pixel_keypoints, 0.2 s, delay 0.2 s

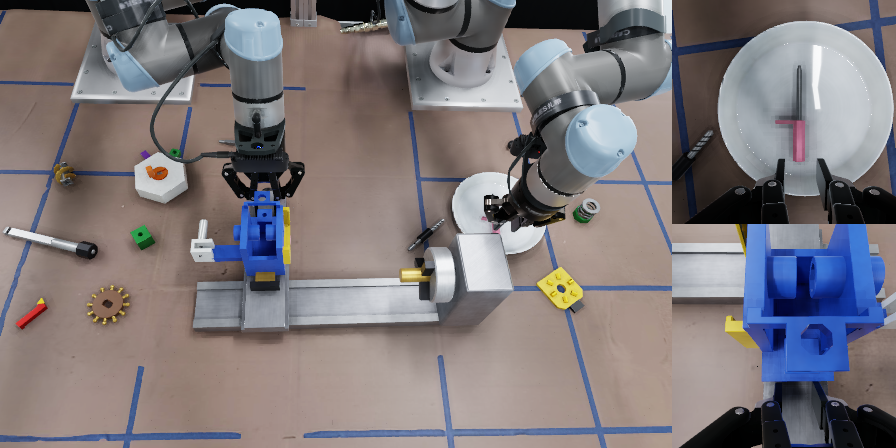R -122 -26 834, -3 78 62, -100 2 -7, 29. L 307 0 856, -3 34 94, 99 12 -1, 28. Camera 792, 5 -49 -87

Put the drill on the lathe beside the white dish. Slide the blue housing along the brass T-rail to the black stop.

R427395494446484495415485494 L697462498681502498658498498
